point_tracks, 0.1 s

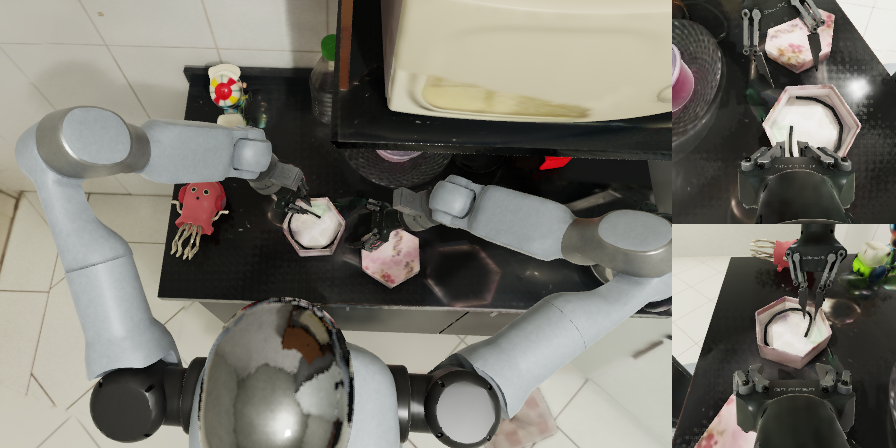R 34 14 1240, -68 18 71, 10 -94 33, 78. L -67 -35 1258, 37 34 86, -39 90 -19, 19. Camera 1217, 1 -34 -94
0: (388.6, 220.2, 1.155)
1: (348.6, 249.6, 1.224)
2: (352.2, 210.5, 1.257)
10: (285.3, 189.4, 1.154)
11: (304.7, 216.5, 1.254)
12: (311.2, 202.2, 1.261)

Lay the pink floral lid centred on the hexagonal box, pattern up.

0: (409.0, 233.0, 1.117)
1: (363.7, 257.8, 1.187)
2: (371.8, 218.0, 1.219)
10: (284.5, 183.1, 1.126)
11: (303.8, 212.0, 1.226)
12: (310.8, 197.3, 1.233)
